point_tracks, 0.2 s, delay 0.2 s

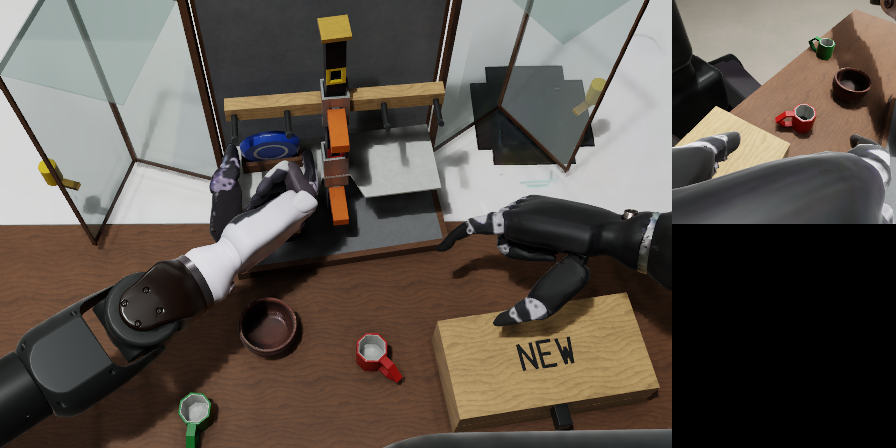R 138 62 799, -72 67 20, -60 -74 31, 79, tips -26 74 166, -26 170 168, -36 102 114, -47 103 106, -63 105 95. L -72 -70 846, -16 -89 43, 93 1 37, 69, tips 14 92 156, 12 178 152, 27 113 100, 43 111 100, 65 111 101. Camera 858, 0 -46 -89
0: (573.2, 204.6, 0.774)
1: (511.8, 327.4, 0.784)
2: (444.8, 249.5, 0.814)
3: (-0.026, 0.074, 0.166)
4: (-0.026, 0.170, 0.168)
5: (-0.036, 0.102, 0.114)
6: (-0.047, 0.103, 0.106)
7: (-0.063, 0.105, 0.095)
10: (281.0, 262.1, 0.795)
11: (306.5, 157.8, 0.863)
12: (223.3, 154.1, 0.830)
13: (0.014, 0.092, 0.156)
14: (0.012, 0.178, 0.152)
15: (0.027, 0.113, 0.100)
16: (0.043, 0.111, 0.100)
17: (0.065, 0.111, 0.101)

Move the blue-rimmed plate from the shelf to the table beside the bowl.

0: (573.2, 204.7, 0.774)
1: (513.7, 329.7, 0.783)
2: (443.0, 247.6, 0.815)
3: (-0.026, 0.075, 0.166)
10: (284.6, 252.0, 0.803)
11: (312.7, 150.2, 0.872)
12: (226.5, 145.5, 0.838)
13: (0.014, 0.093, 0.156)
14: (0.012, 0.177, 0.152)
